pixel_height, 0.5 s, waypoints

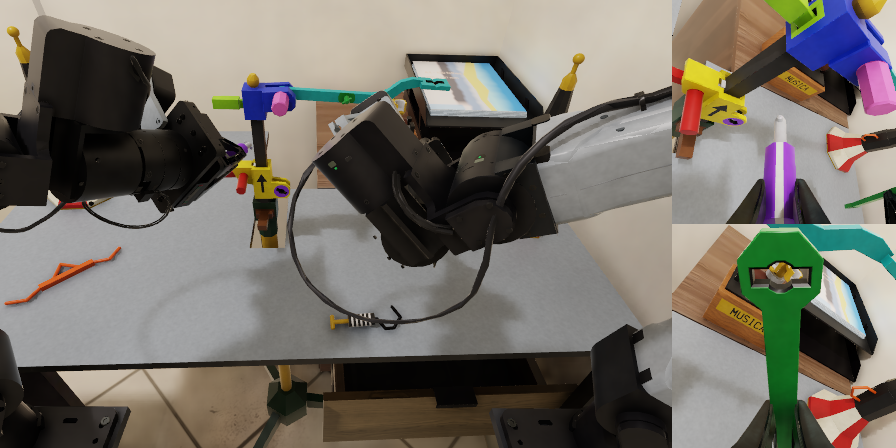R 92 271 418, 12 28 95, 80 -60 8, 11. L -117 256 407, 44 44 78, 68 -73 2, 14. Camera 465, 2 66 75, 100 -3 0

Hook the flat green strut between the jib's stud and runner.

R377158186517497509489 L230157209500500500486
